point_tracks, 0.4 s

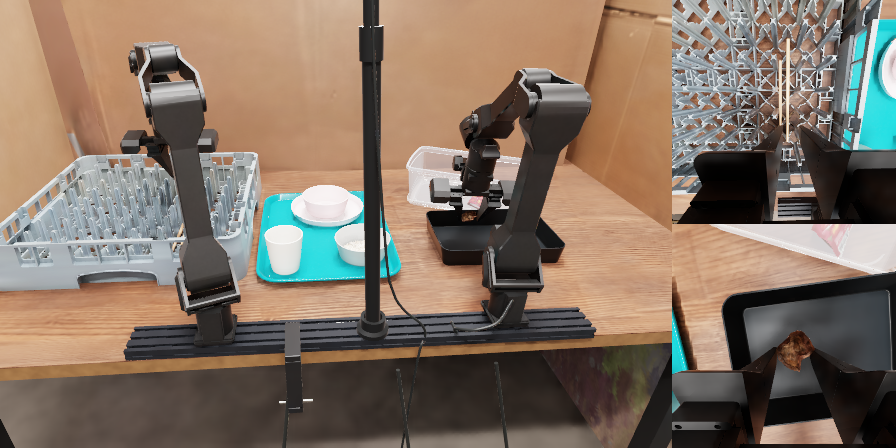R 299 -17 1048, 2 72 69, 100 4 -8, 34. L -341 -112 998, -1 79 61, 100 -3 6, 19. Camera 556, 0 -88 -48
0: (478.5, 174.3, 0.965)
1: (456.3, 215.9, 1.050)
2: (480.5, 216.9, 1.046)
10: (165.7, 120.4, 0.925)
11: (186.7, 171.8, 1.000)
12: (168.3, 172.3, 0.997)

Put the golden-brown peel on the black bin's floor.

0: (482.0, 194.5, 0.990)
1: (467.6, 233.9, 1.074)
2: (476.4, 234.3, 1.073)
10: (165.8, 120.3, 0.925)
11: (186.8, 171.8, 0.999)
12: (168.2, 172.3, 0.997)
